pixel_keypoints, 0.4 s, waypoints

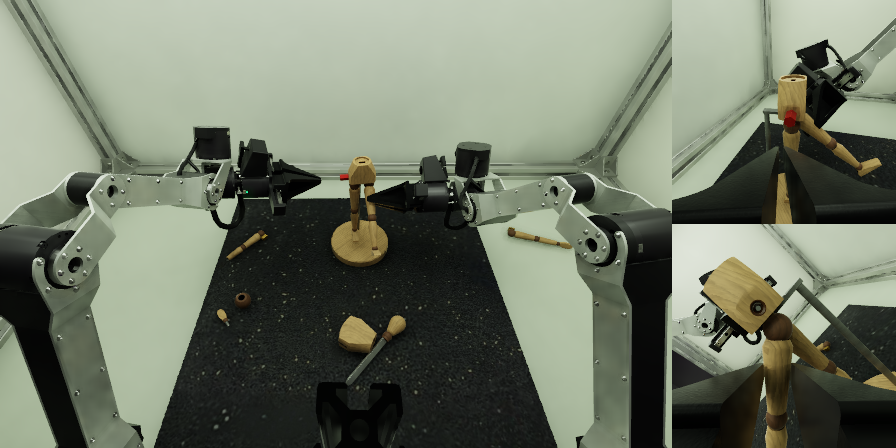R 72 -47 646, -99 3 11, 11 8 99, 19. L -40 -82 636, 95 -6 32, 27 68 -68, 4. Camera 591, -3 -70 -71

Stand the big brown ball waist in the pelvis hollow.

R600459498537459484537466513 L391471497460486467454449524
